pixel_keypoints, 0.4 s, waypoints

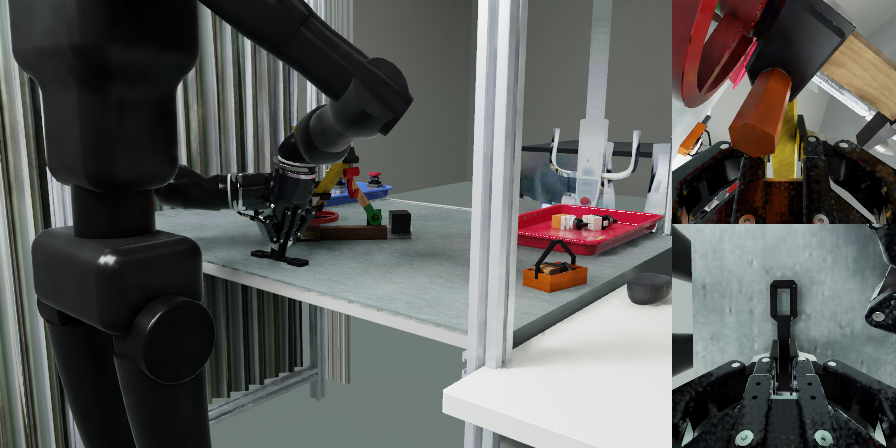R -106 52 1192, -22 90 38, 67 -14 73, 12. L -23 -66 1283, 99 -2 14, -8 -91 41, 23. Camera 289, -1 -98 -19

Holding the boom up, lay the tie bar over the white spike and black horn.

R455436496438528500447525494 L428453500487438500489463501
